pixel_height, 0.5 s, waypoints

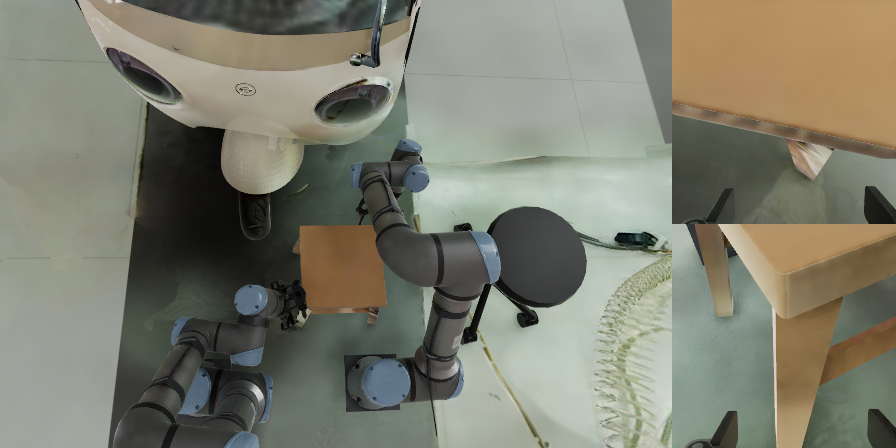R 266 1435 480, -26 74 -62, -91 2 40, 87. L 9 1426 218, 34 94 8, 28 -2 -96, 88. Camera 1596, 10 94 33, 99 -10 0

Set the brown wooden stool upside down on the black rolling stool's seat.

R367236155493498500492 L299305159500486487492
